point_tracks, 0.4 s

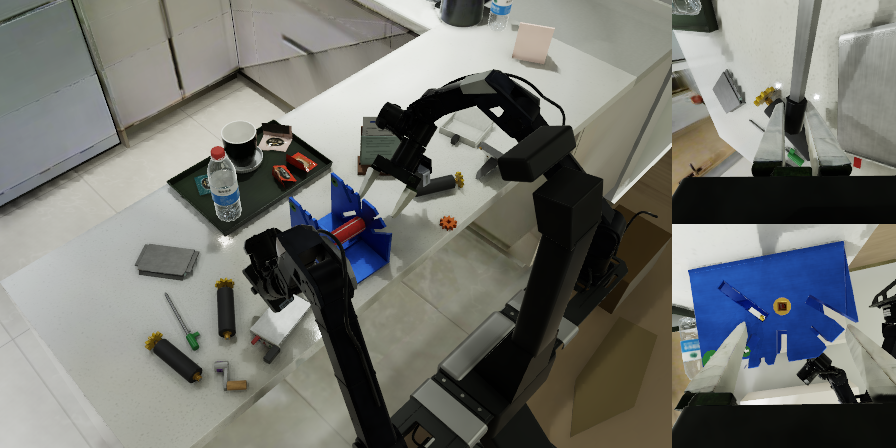R 94 -45 1420, -49 86 14, 64 46 -62, 98. L -159 132 1314, -35 17 92, 60 79 8, 19. Camera 1148, 0 -66 -75
0: (404.6, 157.4, 1.403)
1: (360.5, 192.9, 1.456)
2: (396.1, 216.1, 1.384)
10: (274.7, 282.6, 1.203)
11: (265.6, 294.6, 1.315)
12: (254.2, 279.9, 1.312)

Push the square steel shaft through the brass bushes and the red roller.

0: (404.6, 157.4, 1.403)
1: (360.3, 192.7, 1.457)
2: (396.2, 216.1, 1.384)
10: (277.1, 278.4, 1.209)
11: (268.5, 285.6, 1.324)
12: (262.2, 276.9, 1.322)
